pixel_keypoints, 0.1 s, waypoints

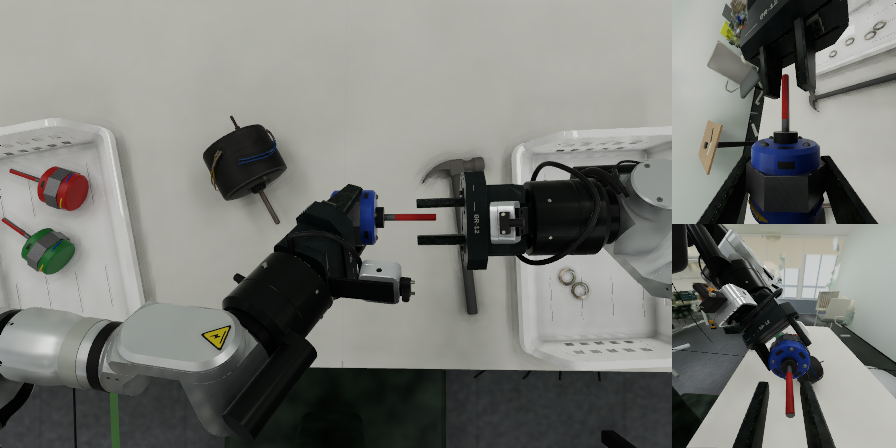R 109 -3 587, -99 3 14, -4 -100 -4, 31. L 18 -3 598, 54 -57 62, 11 77 62, 70. Camera 896, -1 -1 -100

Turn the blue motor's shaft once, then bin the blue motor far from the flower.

R726490482620526487620456485 L457589499516531492512459508
